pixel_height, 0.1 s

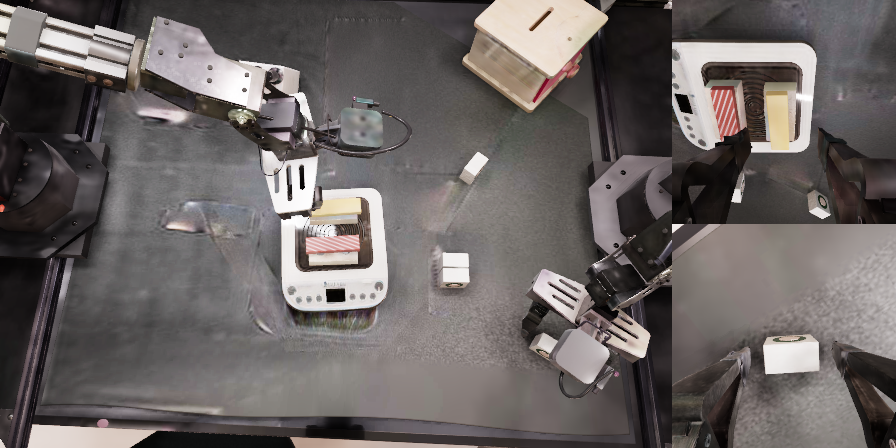R 295 777 94, -22 92 -33, -82 1 57, 63. L -37 668 291, 21 98 0, -5 1 100, 48. Camera 800, 0 94 33, 100 0 0

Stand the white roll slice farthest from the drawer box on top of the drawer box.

R550345023500500501461 L289182139500501501500
